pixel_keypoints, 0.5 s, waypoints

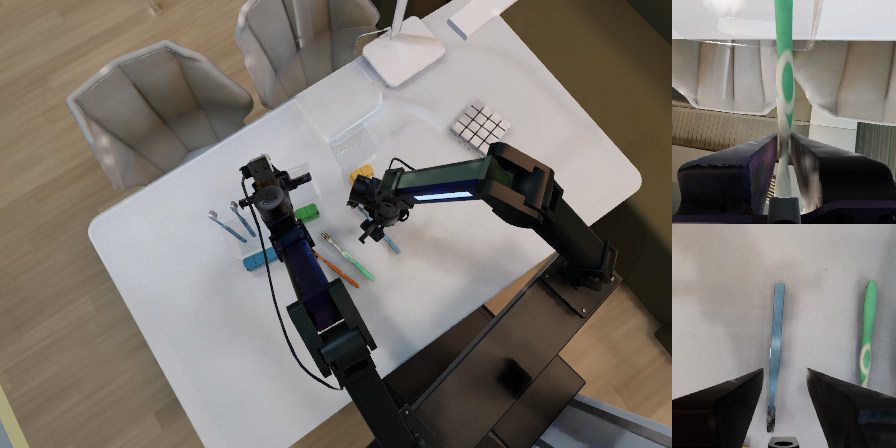R 120 11 985, 0 34 94, -72 66 -23, 36. L -156 -131 889, -26 -75 61, -93 36 5, 9. Camera 1032, 0 -21 -98

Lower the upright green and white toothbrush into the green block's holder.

R548482513558498507540520511 L443476527430424523438419523
